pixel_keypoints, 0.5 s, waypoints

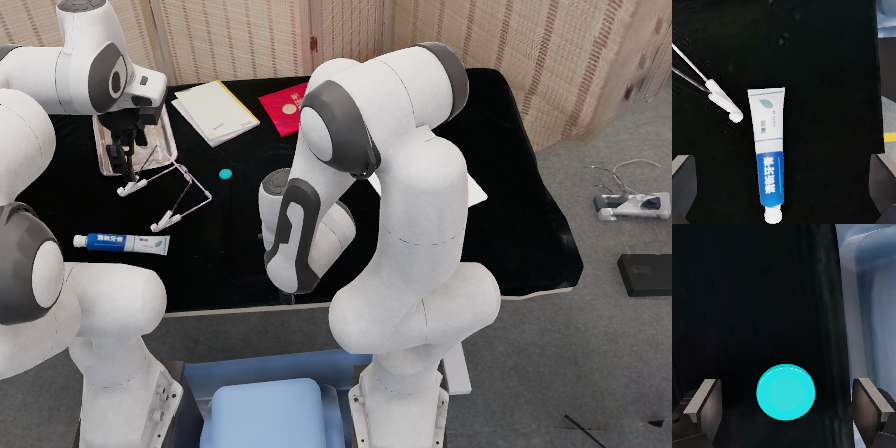R -95 129 1378, -1 61 79, -6 79 -61, 64. L -369 -118 1212, 0 63 78, -5 78 -62, 85. Camera 1190, 0 -61 -79

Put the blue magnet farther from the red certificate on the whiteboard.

R453540499458565499455615500
